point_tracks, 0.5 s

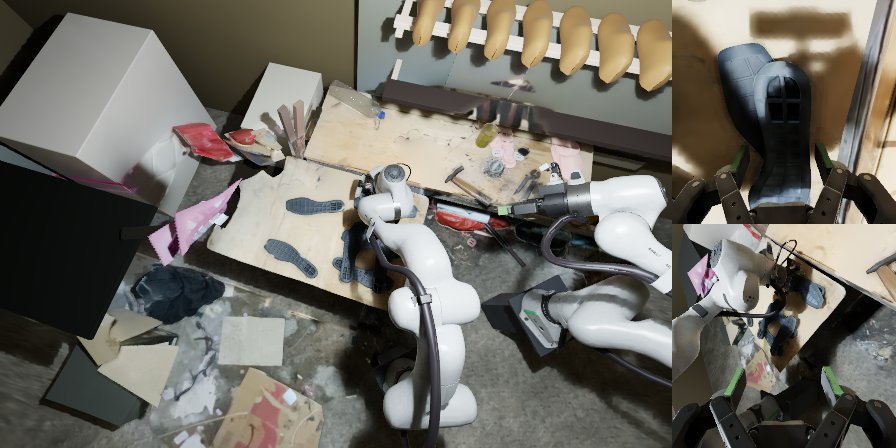R 506 -45 992, -69 9 71, 70 -17 70, 86. L 193 -102 1383, 2 18 98, 24 -96 17, 74. Camera 1349, 0 -22 -98
0: (549.5, 203.7, 0.907)
1: (497.4, 211.5, 0.955)
2: (509.2, 206.7, 1.029)
10: (385.5, 192.1, 1.264)
11: (384.2, 189.4, 1.390)
12: (379.3, 210.5, 1.375)

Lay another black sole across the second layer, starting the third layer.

0: (549.4, 203.7, 0.907)
1: (497.3, 211.5, 0.956)
2: (509.2, 206.8, 1.029)
10: (385.1, 191.7, 1.266)
11: (383.8, 193.1, 1.388)
12: (381.1, 204.5, 1.381)
